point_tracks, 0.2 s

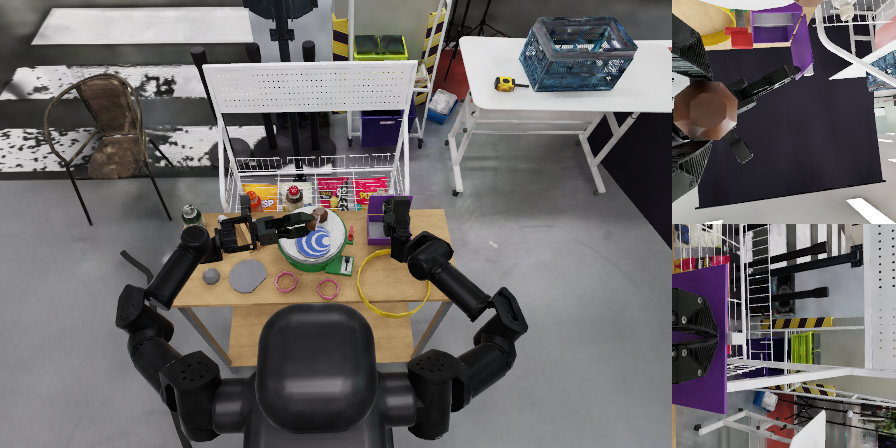R 186 -77 1386, -1 -57 82, 100 -1 0, 0. L -65 -6 1222, 97 -18 17, 8 -46 -89, 52. Camera 1361, 1 -55 -84
0: (395.6, 221.1, 1.288)
1: (388.1, 201.0, 1.386)
2: (394.0, 201.0, 1.387)
10: (273.9, 229.3, 1.201)
11: (314.3, 216.3, 1.190)
12: (313.7, 227.4, 1.254)

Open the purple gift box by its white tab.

0: (395.9, 217.9, 1.293)
1: (388.7, 198.1, 1.391)
2: (394.6, 198.1, 1.391)
10: (276.1, 233.6, 1.195)
11: (315.4, 218.1, 1.183)
12: (316.7, 228.8, 1.236)
